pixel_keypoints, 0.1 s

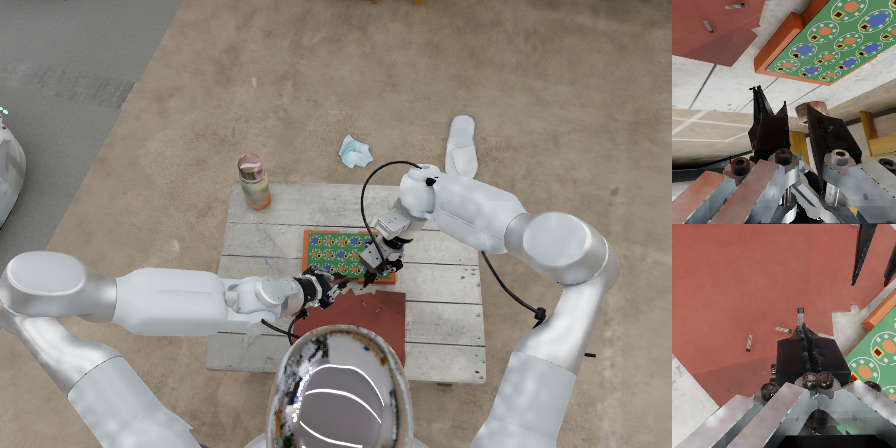R 67 140 1285, -36 70 62, -70 -64 32, 2. L 24 124 1259, 60 -9 80, -49 -82 28, 13. Camera 1602, -1 -46 -89

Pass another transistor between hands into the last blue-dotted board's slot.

R550532501530589502527583500 L480611503510577500520598498
